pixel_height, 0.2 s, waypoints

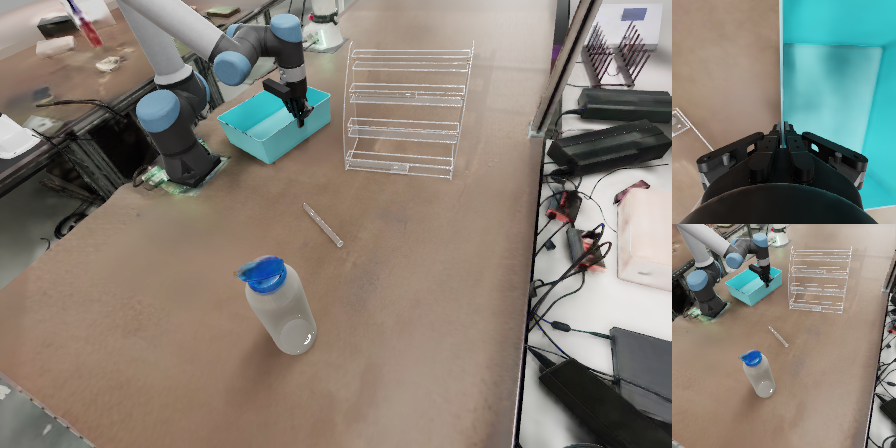R -180 577 943, -8 99 7, -74 -11 66, 4. Camera 661, -8 76 65, 99 11 0

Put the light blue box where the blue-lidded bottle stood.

R299120091500500500496
